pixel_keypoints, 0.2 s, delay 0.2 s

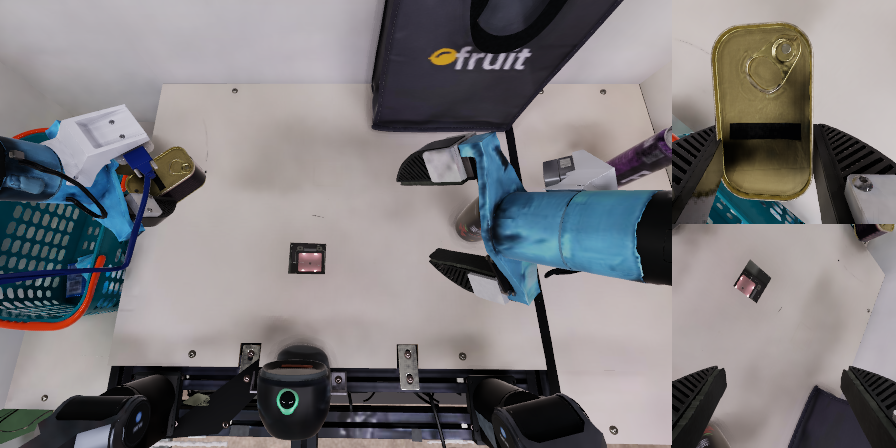R 105 -5 353, -47 -9 88, -42 -85 -31, 96. L -274 -56 455, 17 -3 99, 59 81 -8, 55. Camera 731, -1 -28 -96

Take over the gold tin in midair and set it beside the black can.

R660497569574563516552428564 L285430465366461475357429467
